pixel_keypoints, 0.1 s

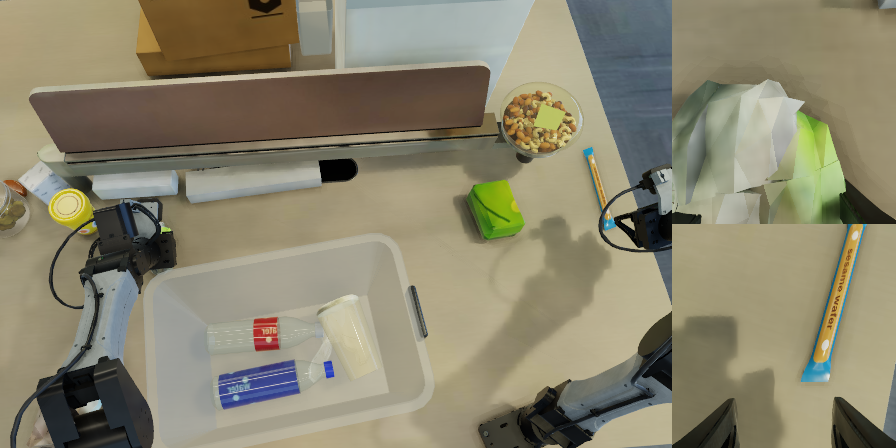R 554 -13 915, -20 -16 97, 94 -32 14, 47. L -359 42 997, -4 -13 99, 100 -8 3, 46. Camera 951, 0 -39 -92

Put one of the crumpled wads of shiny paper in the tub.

R849506500777499499810480500 L303545493339525494309529494
